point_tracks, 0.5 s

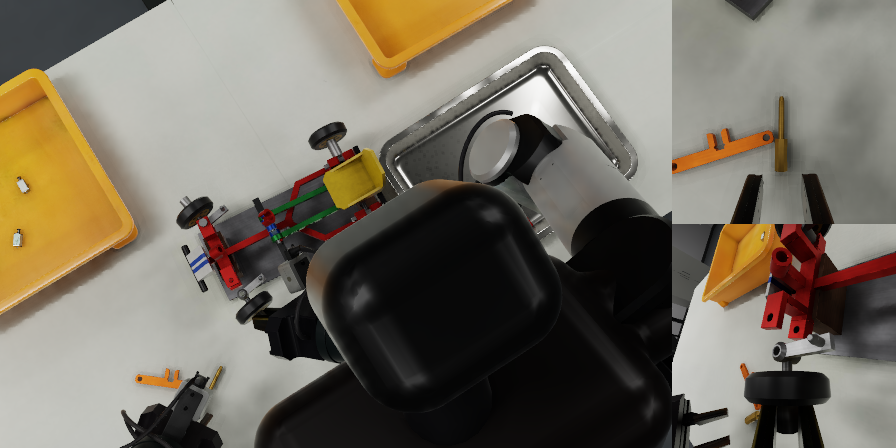R -98 137 1191, -81 -5 58, 56 -35 75, 14. L -206 279 1206, 21 -30 93, 90 42 -7, 27. Camera 1285, 0 -18 -98
0: (335.6, 330.3, 1.122)
1: (259.7, 325.1, 1.179)
2: (274.5, 314.7, 1.204)
10: (159.6, 464.7, 1.094)
11: (207.8, 424.8, 1.204)
12: (178.8, 410.5, 1.207)

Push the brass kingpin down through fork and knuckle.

0: (335.5, 330.3, 1.122)
1: (262.7, 322.9, 1.184)
2: (271.4, 316.8, 1.199)
10: (161.0, 460.9, 1.105)
11: (209.4, 422.5, 1.215)
12: (180.0, 408.0, 1.219)
